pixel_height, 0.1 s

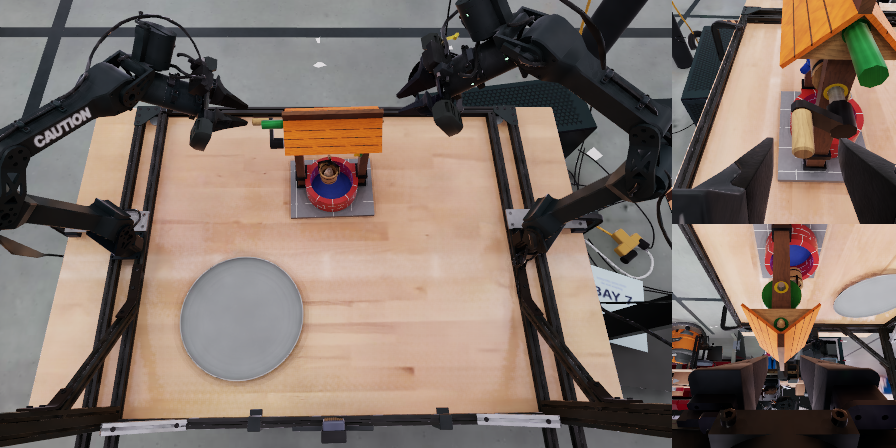R 134 619 475, -76 64 -4, 5 0 -100, 32. L -176 697 502, 87 50 4, 4 0 -100, 35. Camera 933, 2 93 36, 100 -2 0

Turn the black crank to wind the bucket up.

R405103314500500500501 L238113240500500500501
